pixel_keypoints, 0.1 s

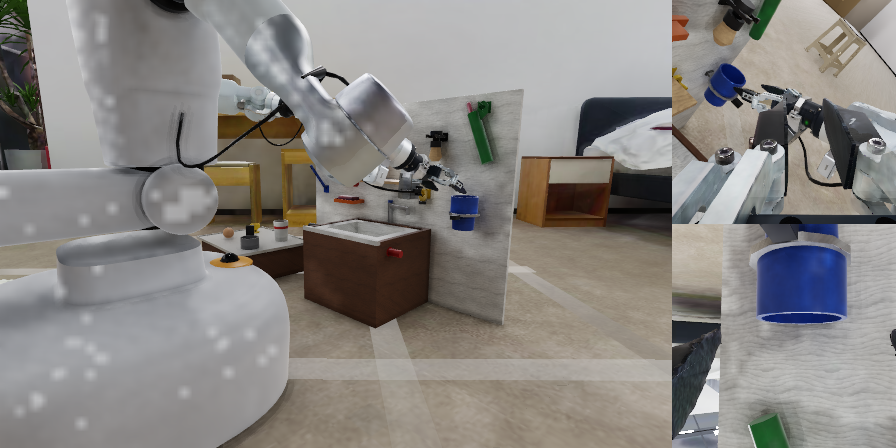R 288 -82 918, 77 40 50, -49 -15 86, 90. L 5 -313 1045, 85 27 -45, -28 -49 -83, 20. Camera 448, 0 -98 -18

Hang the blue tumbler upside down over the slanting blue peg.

R584420498633457495598451502 L468329500500331504504343497
